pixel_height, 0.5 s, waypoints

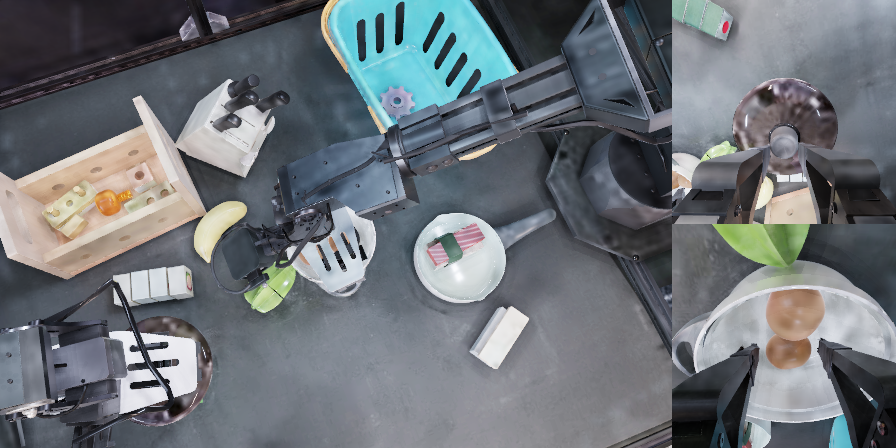R 9 676 169, 13 99 3, -41 3 91, 44. L -187 566 12, 1 100 0, -99 1 -11, 26. Camera 704, 1 96 27, 100 -1 0

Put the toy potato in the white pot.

R337236061501501502499 L149364138500500500474
